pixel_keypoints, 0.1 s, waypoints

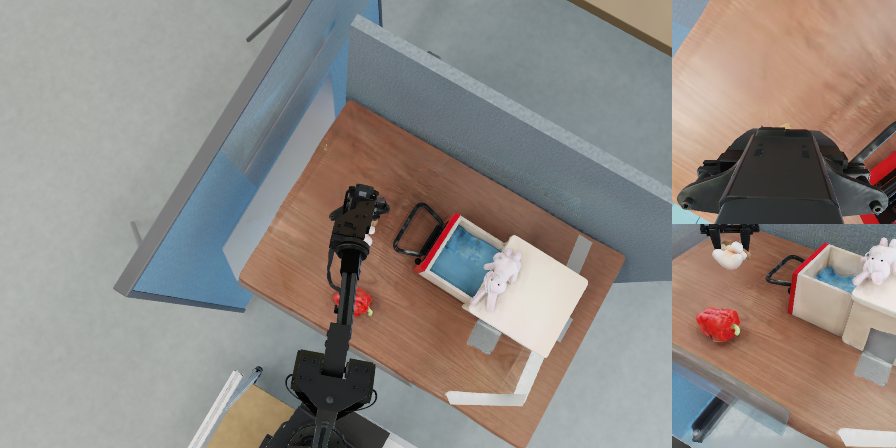R 40 -14 1062, -1 11 99, 99 -15 2, 36. Camera 1125, 0 -12 -99

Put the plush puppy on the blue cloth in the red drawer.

R526475495516490496527487496
